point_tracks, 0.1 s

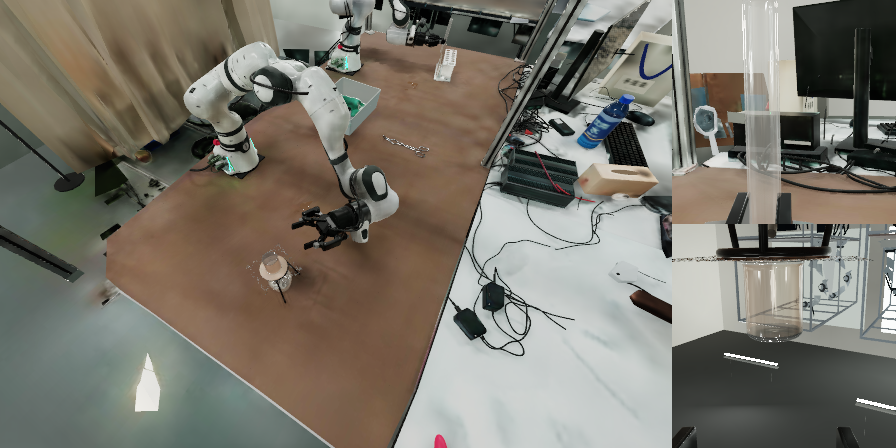R -104 35 752, -85 34 -41, 52 69 -50, 75. L 662 -1124 1642, 95 23 -20, -30 79 -54, 18. Camera 850, -1 -58 -81
0: (335.1, 222.0, 0.801)
1: (291.6, 224.6, 0.775)
2: (306.9, 248.8, 0.728)
10: (423.7, 39.4, 1.666)
11: (443.4, 42.5, 1.632)
12: (443.9, 39.9, 1.652)

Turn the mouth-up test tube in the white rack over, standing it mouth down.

0: (335.1, 222.0, 0.801)
1: (291.6, 224.5, 0.775)
2: (306.9, 248.8, 0.728)
10: (424.2, 41.2, 1.673)
11: (443.9, 43.5, 1.643)
12: (444.1, 42.2, 1.654)
